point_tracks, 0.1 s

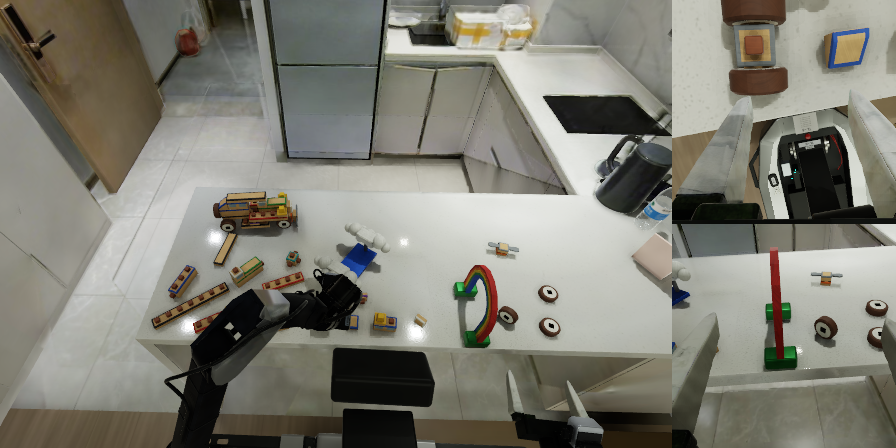R 397 310 683, 11 -75 65, 99 10 -6, 99. L -11 244 904, 13 27 95, 99 8 -15, 56. Camera 957, 1 -64 -77
0: (557.6, 454.9, 0.605)
1: (508.0, 378.7, 0.686)
2: (570.5, 386.2, 0.679)
10: (324.3, 317.4, 0.789)
11: (346.2, 319.8, 0.898)
12: (317.4, 316.4, 0.910)

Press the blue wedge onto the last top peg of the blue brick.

0: (557.7, 454.9, 0.605)
1: (508.1, 378.6, 0.686)
2: (570.5, 386.2, 0.679)
10: (348.1, 325.3, 0.817)
11: (363.1, 323.2, 0.932)
12: (334.8, 320.5, 0.937)
